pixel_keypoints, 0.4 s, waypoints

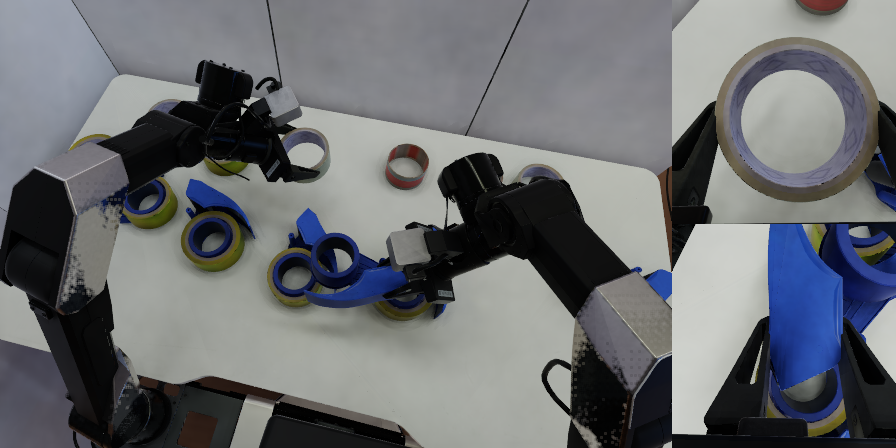R 75 81 575, -70 41 59, -19 -89 41, 38. L -57 -122 682, 71 -1 71, 39 84 -38, 90. Camera 690, 0 -42 -91

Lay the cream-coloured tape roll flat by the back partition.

R625537500554594513550574486 L409374578471395595450357564
